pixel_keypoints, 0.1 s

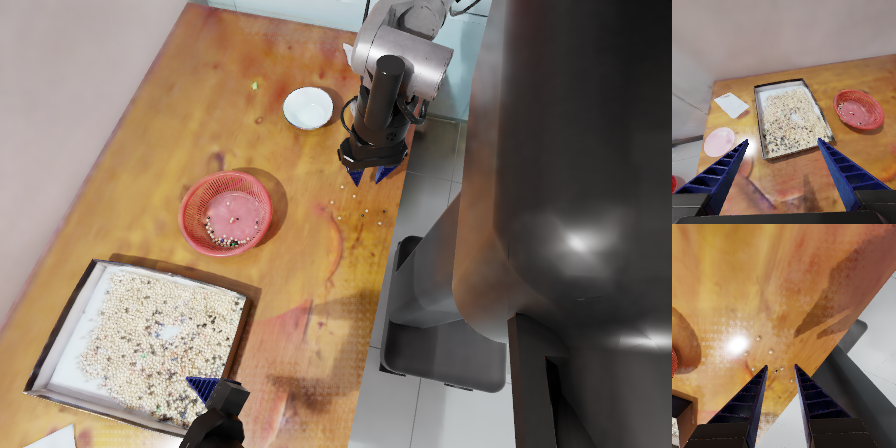R 63 -89 705, -9 38 92, 97 -16 16, 40. L -201 237 406, -72 -15 67, 45 -84 29, 103. Camera 689, 0 -34 -94

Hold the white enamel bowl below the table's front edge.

R539355504513415500537409503
